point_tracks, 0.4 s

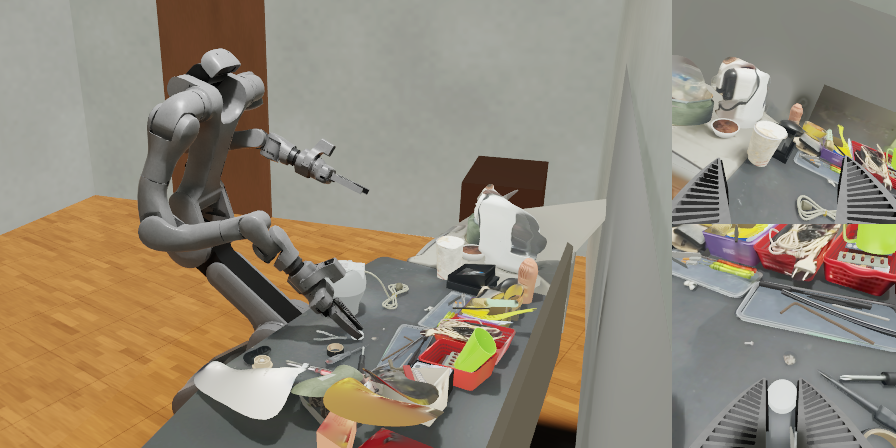R 57 290 1764, 67 71 21, -8 35 -93, 30. L 87 -108 2111, 88 45 -17, -20 3 -98, 119. Camera 884, 0 -94 -34
0: (327.5, 300.0, 1.739)
1: (357.5, 325.9, 1.788)
2: (356.6, 335.1, 1.741)
10: (330.5, 174.6, 2.131)
11: (359.2, 190.3, 2.043)
12: (366.1, 191.1, 2.179)

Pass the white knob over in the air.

0: (327.1, 294.4, 1.735)
1: (357.2, 321.1, 1.780)
2: (356.4, 329.0, 1.739)
10: (330.8, 174.8, 2.132)
11: (357.1, 189.7, 2.035)
12: (366.8, 193.0, 2.169)
